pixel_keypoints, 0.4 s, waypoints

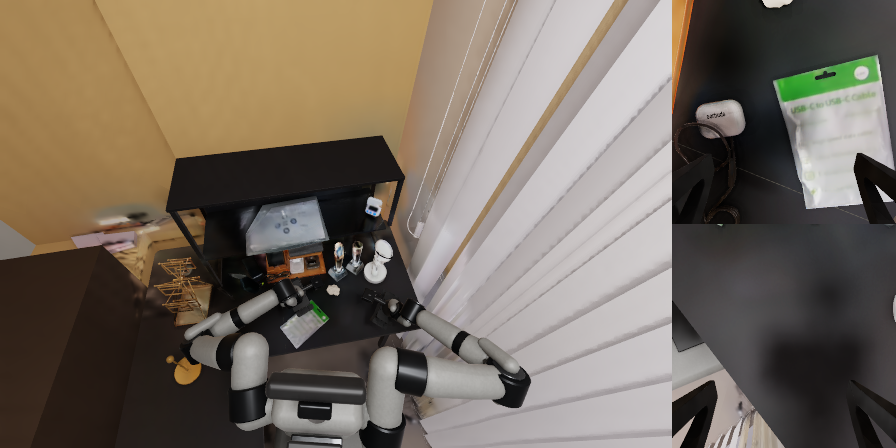R 156 332 1098, -36 35 87, 42 -77 48, 82. L -134 299 1137, 14 39 91, 49 77 -41, 89. Camera 1199, 2 -63 -78

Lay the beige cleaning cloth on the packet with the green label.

R562628525535631530548606518 L476603539494613548476592532
